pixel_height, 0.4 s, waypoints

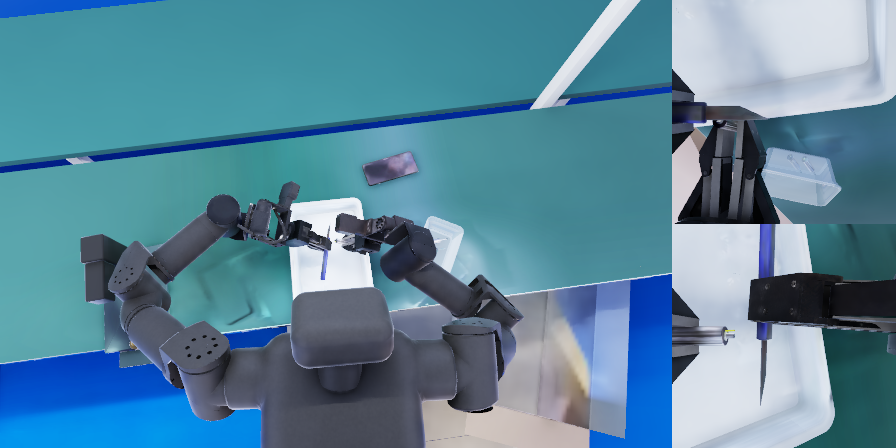R 26 1173 318, -53 85 6, 9 -1 100, 13. L -41 1142 301, 73 67 -14, 67 -74 -7, 15. Camera 1298, -1 95 30, 100 1 0

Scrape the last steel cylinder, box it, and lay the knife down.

R349240129500504505487 L327246151500500500485
